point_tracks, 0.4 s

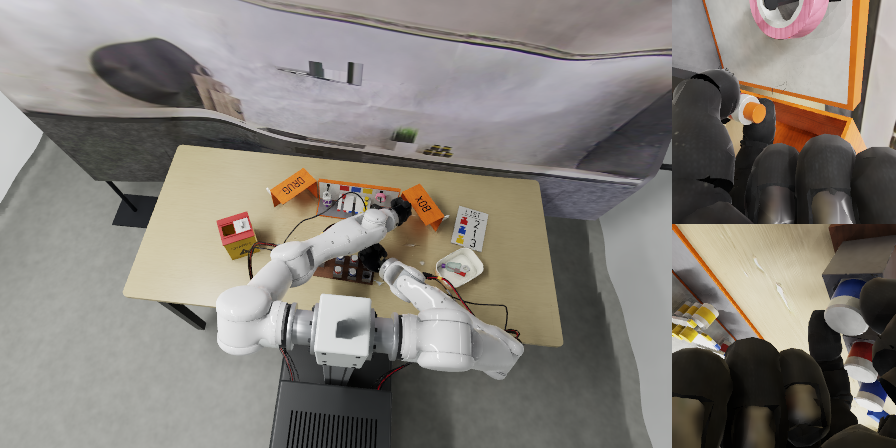R 119 135 1420, -6 38 92, 42 85 -32, 19, tips -36 -147 185, -18 -169 182, -25 -129 97, -21 -133 86, 2 -125 79. L 218 -57 1480, -23 -8 97, 86 -48 16, 12, tips -27 137 199, -11 153 189, -20 121 109, -9 124 99, 0 122 84. Camera 1372, 1 -46 -89
0: (373.1, 250.2, 1.309)
1: (365.9, 255.7, 1.426)
2: (370.7, 265.1, 1.413)
3: (-0.036, -0.147, 0.185)
4: (-0.018, -0.169, 0.182)
5: (-0.025, -0.129, 0.097)
6: (-0.021, -0.133, 0.086)
7: (0.002, -0.125, 0.079)
10: (405.1, 210.4, 1.363)
11: (396.1, 207.2, 1.483)
12: (389.2, 211.0, 1.477)
13: (-0.027, 0.137, 0.199)
14: (-0.011, 0.153, 0.189)
15: (-0.020, 0.121, 0.109)
16: (-0.009, 0.124, 0.099)
17: (0.000, 0.122, 0.084)

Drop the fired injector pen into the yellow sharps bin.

0: (373.0, 250.2, 1.309)
1: (367.0, 258.0, 1.423)
2: (369.4, 262.8, 1.417)
4: (-0.019, -0.170, 0.182)
10: (405.9, 209.3, 1.357)
11: (395.5, 206.8, 1.475)
12: (391.2, 209.3, 1.472)
13: (-0.028, 0.137, 0.199)
14: (-0.011, 0.153, 0.190)
